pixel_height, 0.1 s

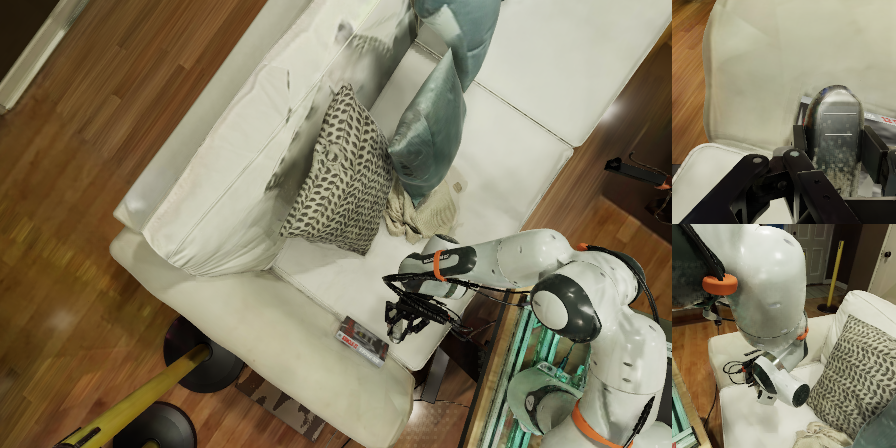R 177 1357 -255, -35 45 -82, -93 -6 36, 41. Camera 1658, 0 100 5, 100 0 0

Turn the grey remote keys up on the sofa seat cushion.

R400331300473511505460
